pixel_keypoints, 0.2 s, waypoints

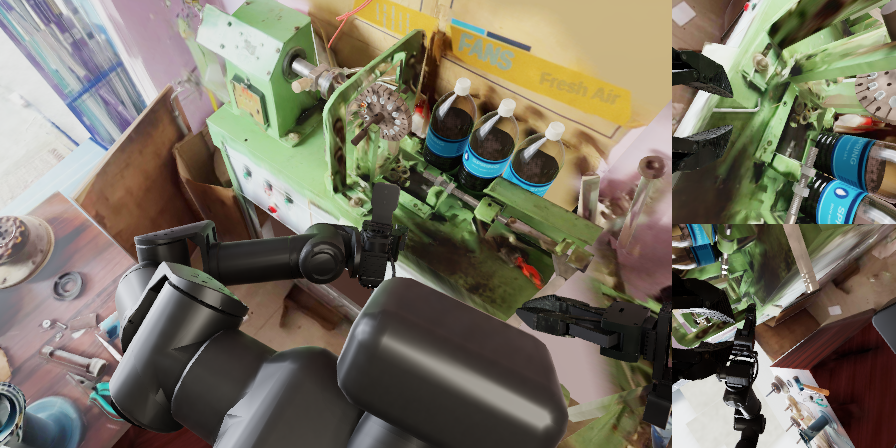R 309 136 733, -72 -11 68, -69 22 -69, 26. L 115 5 1017, 20 -23 95, 97 18 -16, 38. Camera 1067, 0 -49 -87

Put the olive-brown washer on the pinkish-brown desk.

R770653500694616502681633497 L545522500565505499537498501
